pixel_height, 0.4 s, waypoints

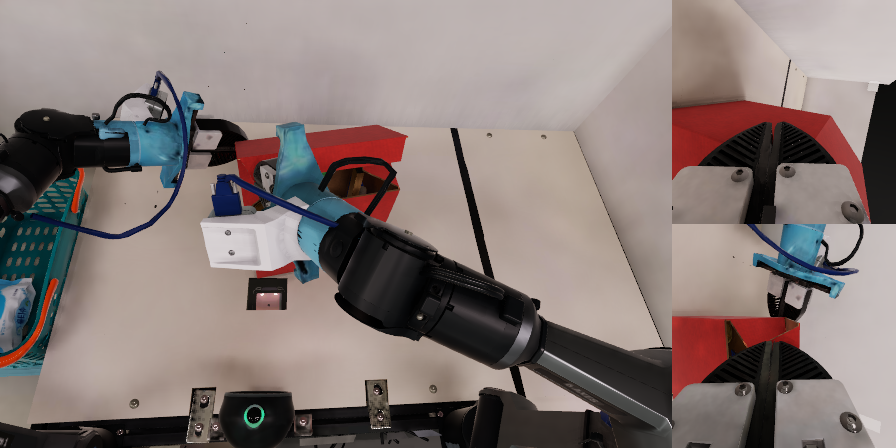R -40 402 269, -43 58 69, -15 -80 58, 0. L -96 496 398, 81 41 41, 37 -91 18, 0. Camera 711, 9 88 47, 99 -10 0

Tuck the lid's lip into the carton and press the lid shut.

R266183306500500500500 L240144215500502500500
